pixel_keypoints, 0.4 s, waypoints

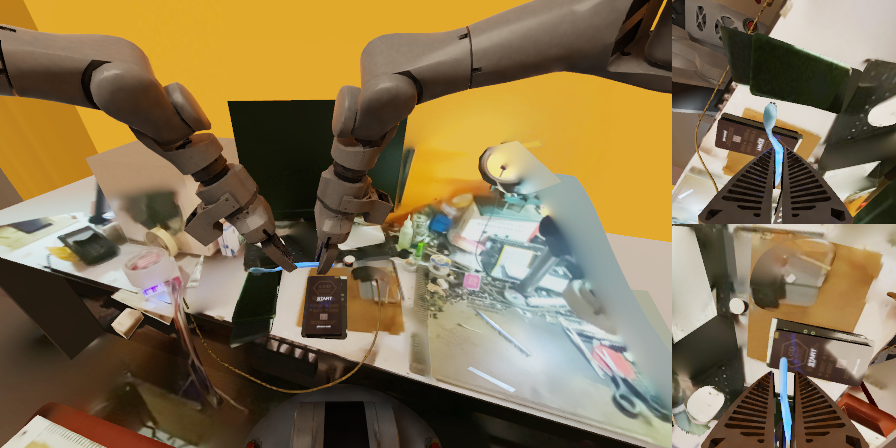R -33 90 605, -23 73 65, 15 68 -72, 25. L -99 85 580, 40 68 62, -32 -53 79, 9. Base. Camera 508, 0 -84 -55

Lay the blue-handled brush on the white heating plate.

R500493481486540487489567478 L422503500453555496456565505 B500500500
